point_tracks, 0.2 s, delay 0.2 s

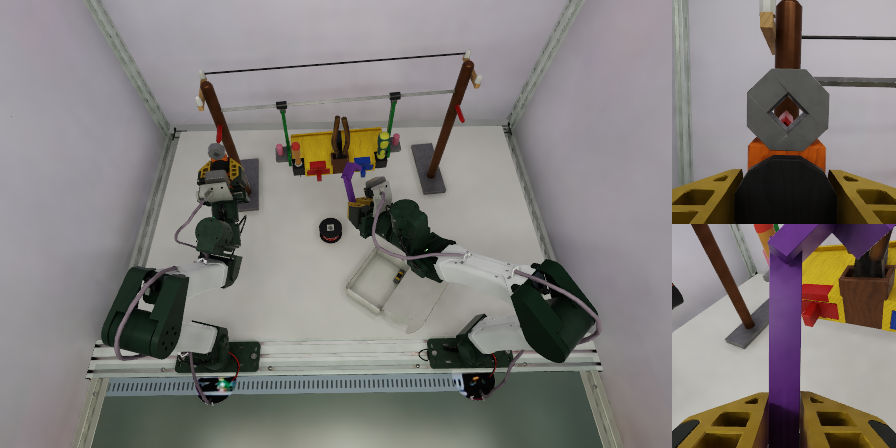R 43 -46 901, -66 -47 58, 75 -41 52, 13. L -262 -135 852, -12 -98 16, 99 -12 3, 42. Camera 950, -1 -50 -87
0: (391.0, 228.4, 0.831)
1: (349.0, 207.4, 0.893)
2: (358.8, 202.3, 0.910)
10: (225.5, 216.3, 0.833)
11: (235.2, 163.6, 0.853)
12: (208.1, 166.7, 0.851)

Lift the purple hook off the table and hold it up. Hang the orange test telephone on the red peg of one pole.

0: (391.7, 227.1, 0.824)
1: (351.1, 203.8, 0.886)
2: (357.1, 200.6, 0.897)
10: (227.2, 212.5, 0.848)
11: (227.8, 162.6, 0.873)
12: (219.3, 163.7, 0.872)
